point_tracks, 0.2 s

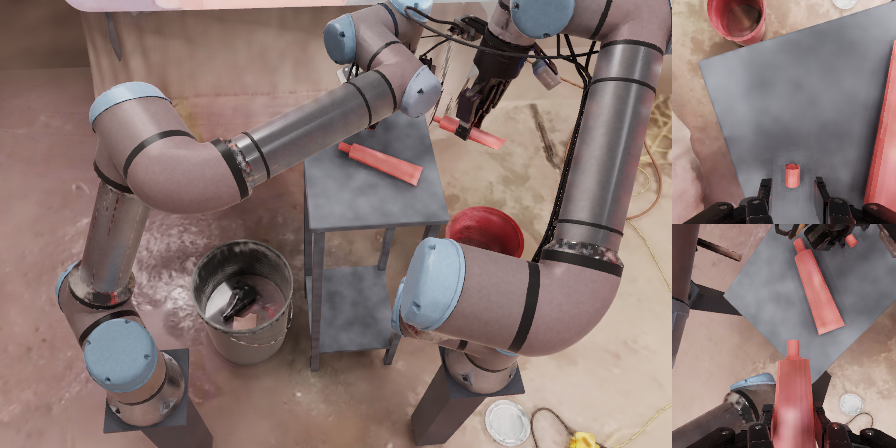R 227 -163 1021, -22 72 66, 63 -41 66, 35. L 75 -229 1273, -18 49 85, -19 83 -52, 36. Camera 1892, 4 -53 -85
0: (497.0, 65.6, 0.942)
1: (461.1, 133.4, 1.003)
2: (476.6, 123.7, 1.039)
10: (385.1, 77.1, 1.171)
11: (369.2, 126.6, 1.259)
12: (373.3, 107.1, 1.288)

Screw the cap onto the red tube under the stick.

0: (497.0, 65.6, 0.942)
1: (466.1, 130.2, 1.014)
2: (471.8, 126.6, 1.027)
10: (382.9, 85.2, 1.190)
11: (367.5, 133.7, 1.276)
12: (371.3, 114.5, 1.306)
